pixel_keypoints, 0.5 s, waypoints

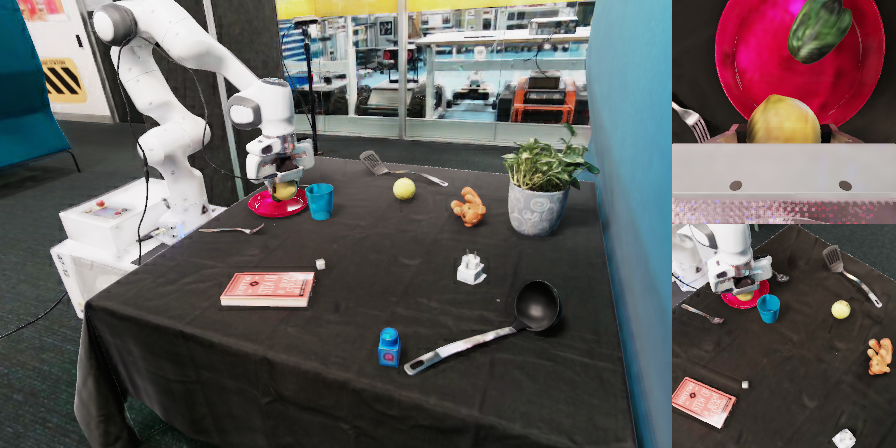R -146 -107 1187, 2 89 45, 77 -30 56, 61. Camera 527, -7 -89 -46

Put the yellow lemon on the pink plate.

R444399527443462538455456515
